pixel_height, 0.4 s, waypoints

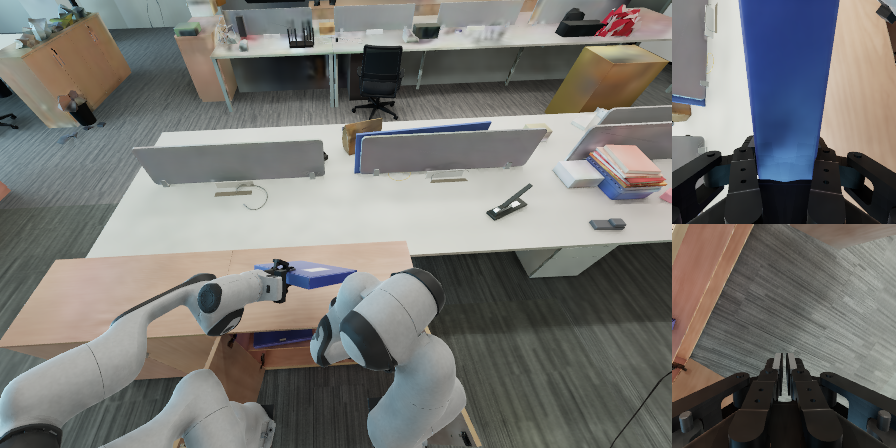R 12 1153 267, 3 97 -23, 55 -21 -81, 5. L -172 833 439, 42 72 55, -4 62 -78, 35. Camera 1558, -1 78 62, 100 2 0

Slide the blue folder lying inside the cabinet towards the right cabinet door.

R336361343507489499495 L286271725499506494465
